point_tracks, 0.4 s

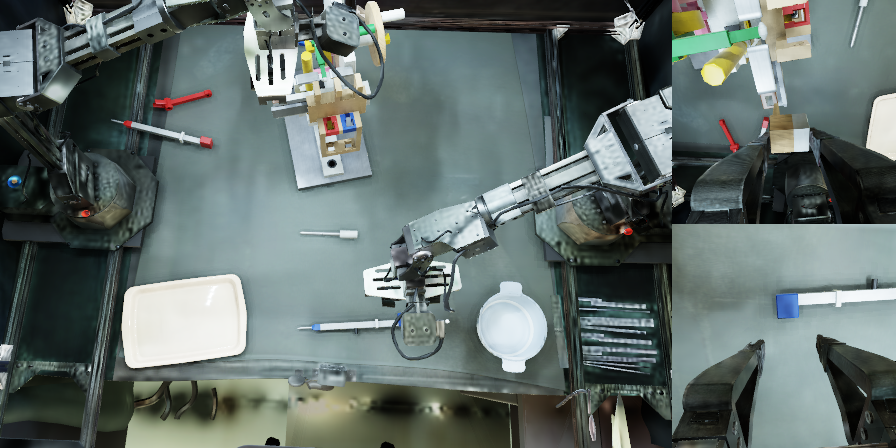R 123 135 898, 5 53 85, -100 6 2, 40. L -90 -205 748, 0 24 97, 8 97 -24, 29. Camera 972, -1 -27 -96
0: (411.5, 270.7, 0.796)
1: (423.7, 300.7, 0.897)
2: (389.3, 302.5, 0.899)
10: (262.1, 33.3, 0.631)
11: (274.6, 98.4, 0.742)
12: (273.1, 67.9, 0.754)

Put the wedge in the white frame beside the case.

0: (411.6, 270.7, 0.796)
1: (423.7, 300.6, 0.897)
2: (389.2, 302.5, 0.899)
10: (264.4, 30.8, 0.646)
11: (275.3, 87.6, 0.759)
12: (273.2, 75.8, 0.765)
